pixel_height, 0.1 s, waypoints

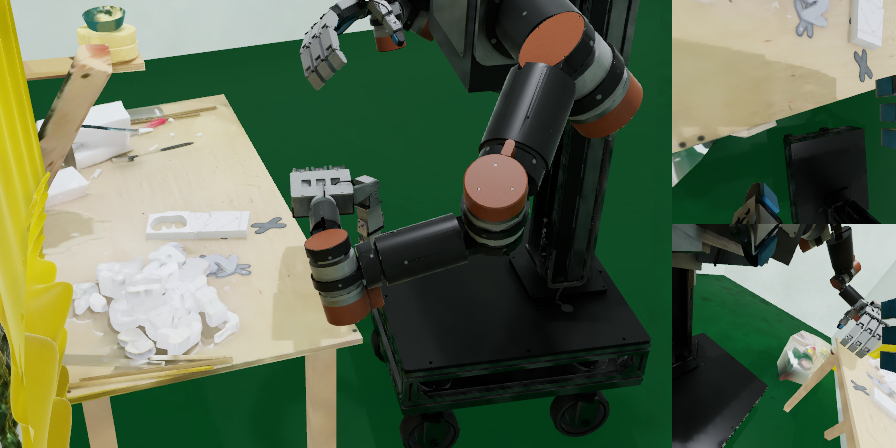R 84 889 1936, 63 57 -53, 75 -29 59, 141, tips -101 -33 150, -163 -200 128, -135 -220 124, -105 -236 123. L 21 1021 1448, 8 99 -9, -56 11 82, 144, tips -104 35 147, -157 205 127, -127 221 126, -94 234 127. Base. Camera 1107, 0 56 83, 100 0 0

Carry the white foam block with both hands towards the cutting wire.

R377052217500500500501t500500500i499499499m501501501r500500500 L348241086500500500501t499500500i501499501r501499501 B521500496
